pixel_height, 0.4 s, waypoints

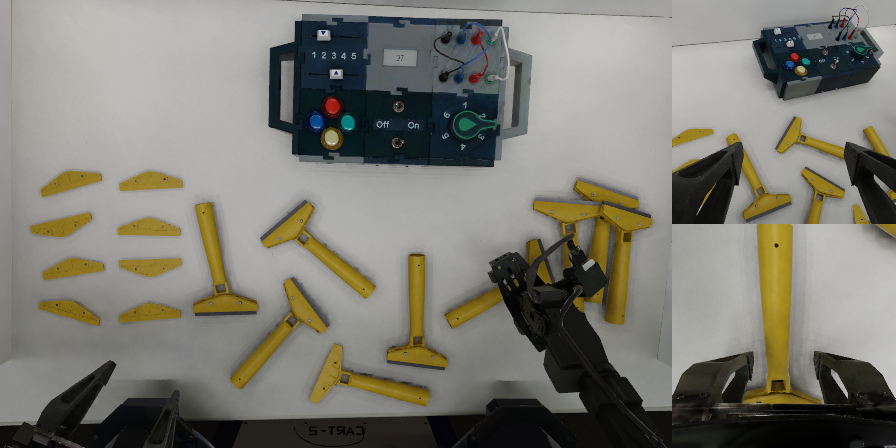R 276 846 -180, -1 100 0, -48 0 88, 58. L -209 516 -214, 36 56 75, 93 -12 -35, 71. Camera 875, -1 100 -8, 100 1 0

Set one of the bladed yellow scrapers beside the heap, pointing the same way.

R504288009499500500499 L139388359500500500501
